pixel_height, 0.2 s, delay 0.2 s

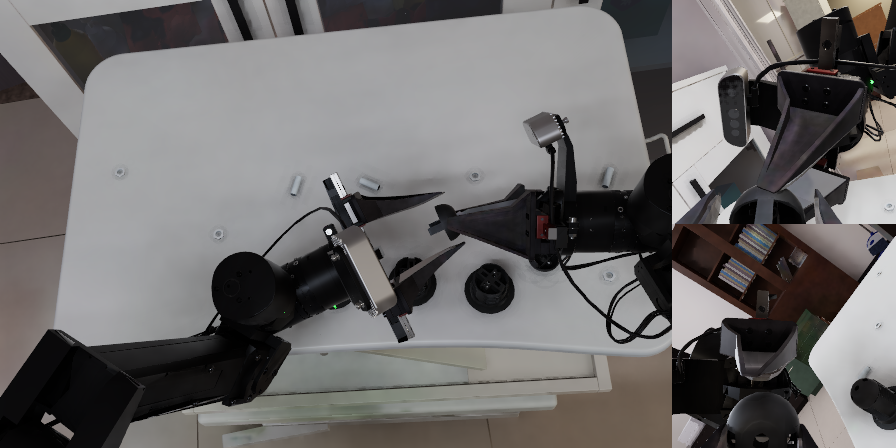R 26 675 300, -100 -2 6, 1 86 51, 34. L 8 669 296, 93 -18 33, 38 46 -81, 49. Camera 849, -12 90 41, 99 13 0

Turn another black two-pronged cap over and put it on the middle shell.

R454233153516499469466 L405218179468503489501
